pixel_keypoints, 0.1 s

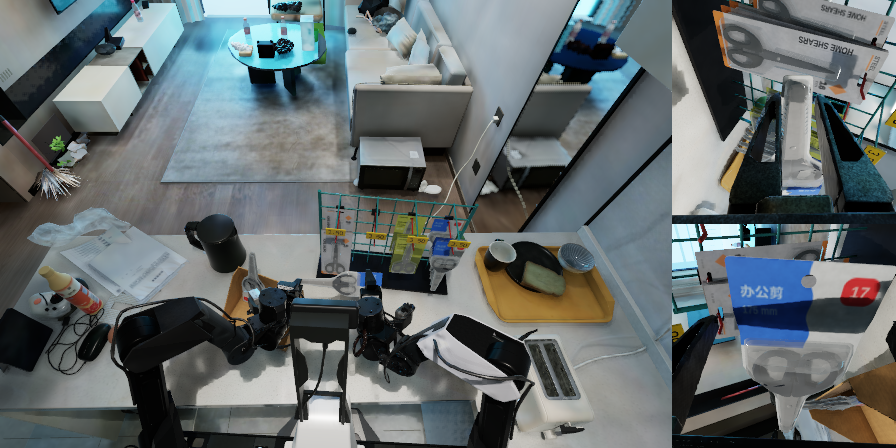R 78 171 856, -2 -46 89, -1 89 46, 101. L -96 159 873, 28 -43 86, 1 -89 -46, 19. Camera 1051, 1 -62 -79

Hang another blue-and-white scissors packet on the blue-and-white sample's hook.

R534645510530567509529622509 L447635498466585503466594493
